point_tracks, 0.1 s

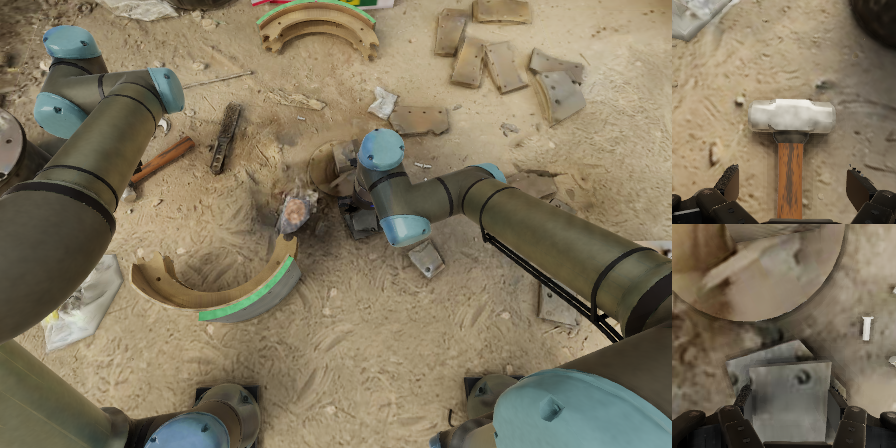R 73 -28 834, -2 31 95, 99 -12 5, 63. L -533 -163 819, -23 49 84, -67 -71 23, 87. Camera 817, 1 -31 -95
0: (369.1, 194.9, 0.720)
1: (348.1, 214.9, 0.832)
2: (379.5, 211.3, 0.836)
10: (110.9, 125.2, 0.718)
11: (116.9, 146.6, 0.831)
12: (138.8, 174.4, 0.807)

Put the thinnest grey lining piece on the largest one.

0: (368.3, 196.4, 0.727)
1: (354.1, 215.4, 0.839)
2: (372.4, 213.3, 0.842)
